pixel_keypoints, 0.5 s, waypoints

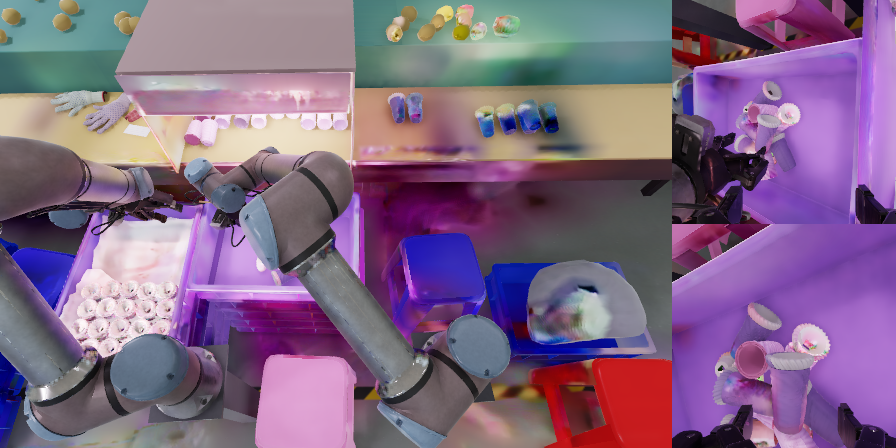R -264 21 1241, 36 54 76, -87 -10 48, 71. L -487 -28 1126, 64 32 69, -76 33 56, 88. Camera 937, -2 -51 -86

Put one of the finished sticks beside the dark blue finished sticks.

R418501562447533555425528557 L299464500331495500349477500
